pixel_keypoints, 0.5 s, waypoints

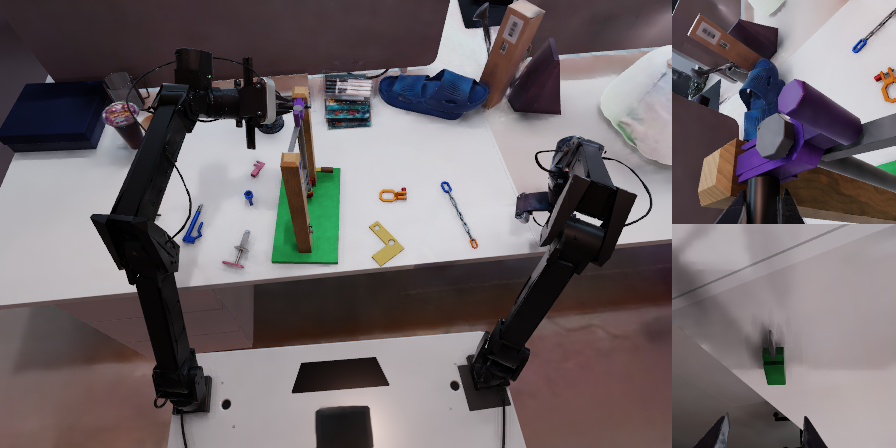R 542 4 936, 41 58 71, 31 -81 49, 33. L -103 -239 802, 87 -10 48, -1 98 22, 15. Camera 863, -2 -52 -85

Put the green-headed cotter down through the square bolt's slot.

R736472527726531532726500536 L391321500450333498450317502
